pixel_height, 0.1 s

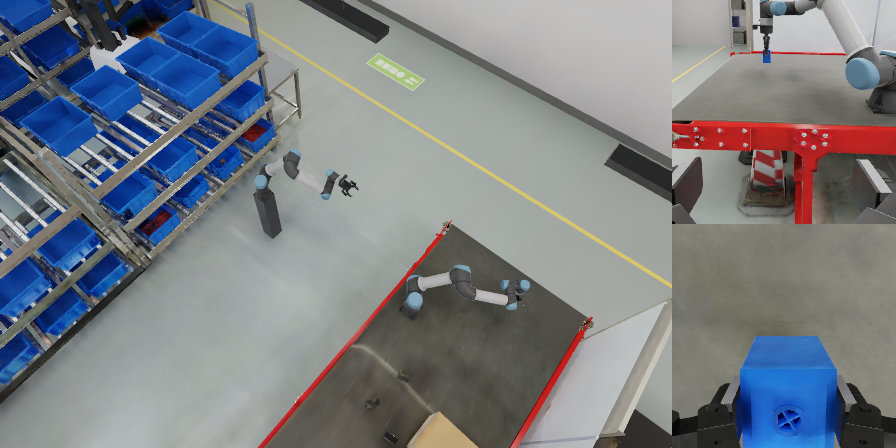R 1437 3294 1147, -1 100 1, 80 1 -59, 44. L 196 3088 2001, 77 16 -62, -62 0 -78, 85. Camera 3416, 1 88 48, 100 -1 0

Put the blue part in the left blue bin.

R511296144500500499460 L355193328500500500501
